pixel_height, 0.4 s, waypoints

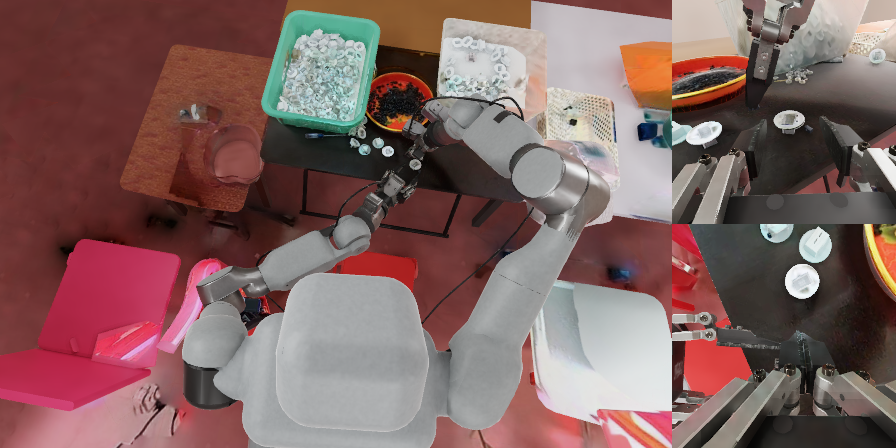R 220 1090 610, -29 94 18, 54 1 84, 4. L 233 1108 571, 60 27 76, 79 0 -62, 47. Camera 1139, 1 94 34, 100 -1 0

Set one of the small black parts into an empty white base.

R411156050501474500496 L414166016500499501499
